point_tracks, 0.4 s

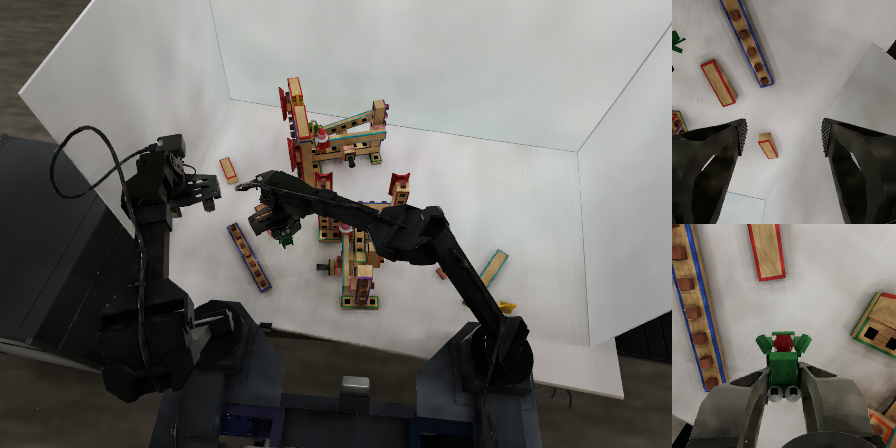R -126 27 1006, -2 48 88, 91 -35 22, 20. L -305 -29 859, -5 32 95, -98 18 -11, 55. Camera 996, 1 -50 -87
0: (281.2, 210.1, 0.901)
1: (278.4, 237.4, 1.002)
2: (293.2, 231.8, 1.011)
10: (175.3, 188.1, 0.745)
11: (175.8, 213.6, 0.854)
12: (211.5, 207.4, 0.863)

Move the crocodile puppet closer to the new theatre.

0: (279.3, 211.0, 0.904)
1: (278.5, 236.2, 1.007)
2: (286.0, 233.4, 1.012)
10: (175.3, 188.0, 0.745)
11: (175.9, 213.5, 0.855)
12: (211.6, 207.3, 0.863)
